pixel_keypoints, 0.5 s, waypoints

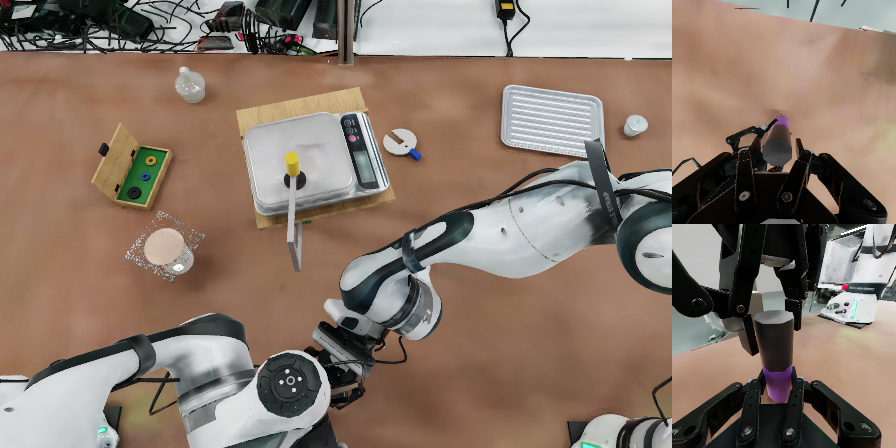R -49 349 913, -55 83 6, -80 -54 27, 41. L -51 318 843, 0 41 91, -99 13 -5, 60. Camera 1023, -1 -42 -91

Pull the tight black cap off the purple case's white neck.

R509695500479776506471766494 L467761500451774500493764499
